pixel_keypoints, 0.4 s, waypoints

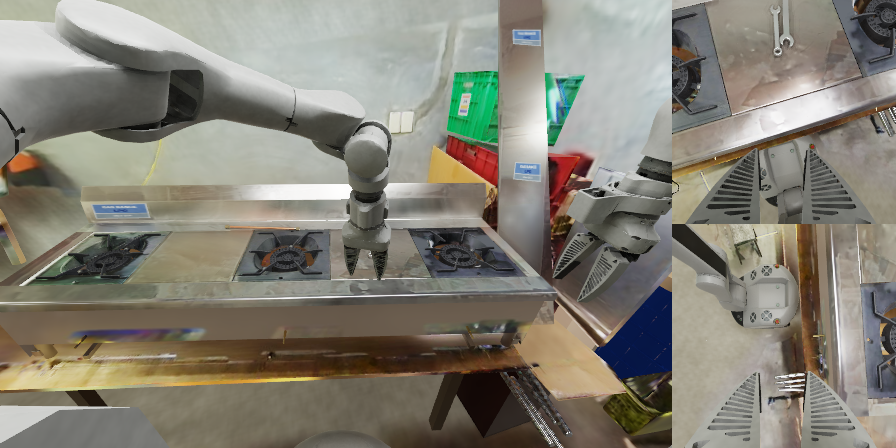R 495 126 567, -14 85 50, 0 -51 86, 59. L 74 119 677, 5 74 67, 97 13 -22, 60. Base. Camera 553, 0 -86 -50

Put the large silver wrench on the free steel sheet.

R771519500751613495721569505 L530521500543575501515567499 B520495501
